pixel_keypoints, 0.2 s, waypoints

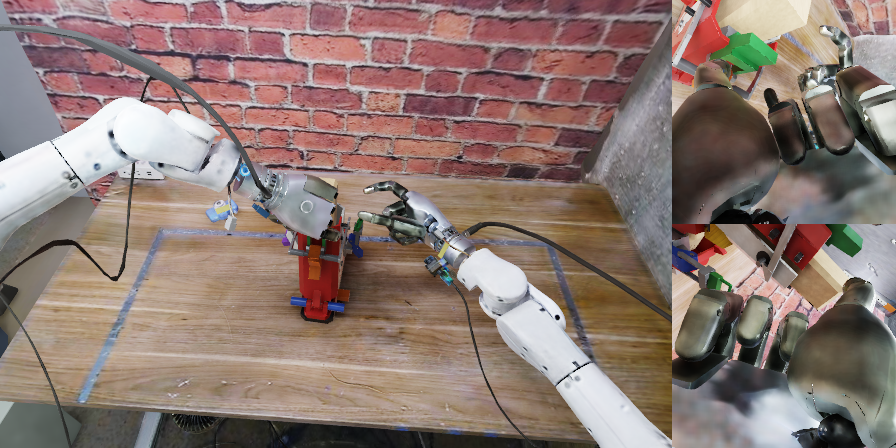R 59 -33 845, -99 -13 11, -17 58 -79, 70, tips -9 -121 249, -6 -204 250, 12 -136 156, 36 -137 150, 50 -146 133. L -40 4 798, 10 8 99, 99 12 -11, 47, tips -45 143 231, -43 200 228, -16 150 130, 6 152 125, 21 163 111. Camera 880, 0 -68 -74

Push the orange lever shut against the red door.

R592486500533455503528495497t500500500i500501500m500500500r500500500 L463549497492538497460532497t500500500i500500500m500500500r500500500
